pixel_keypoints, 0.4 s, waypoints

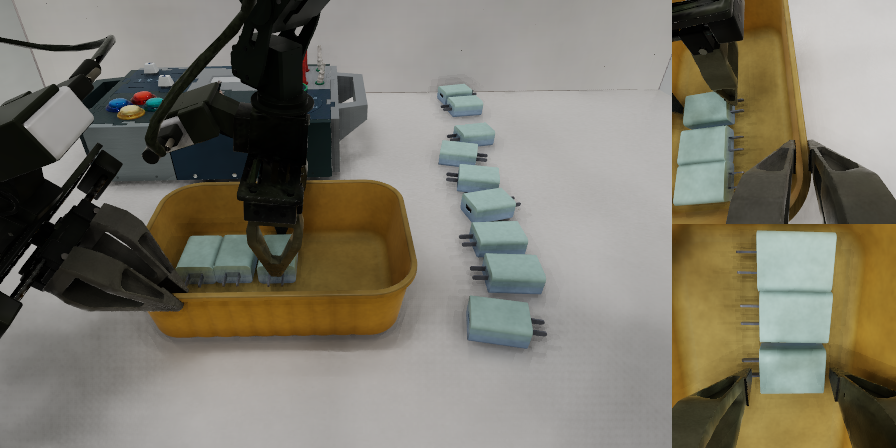R -53 18 439, -9 79 61, -1 -62 79, 55. L -127 56 349, 74 53 42, -10 70 -71, 7. Camera 310, -2 -80 -60

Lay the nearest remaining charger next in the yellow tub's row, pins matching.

R462255388453497407459428410 L172482501330626507340594494
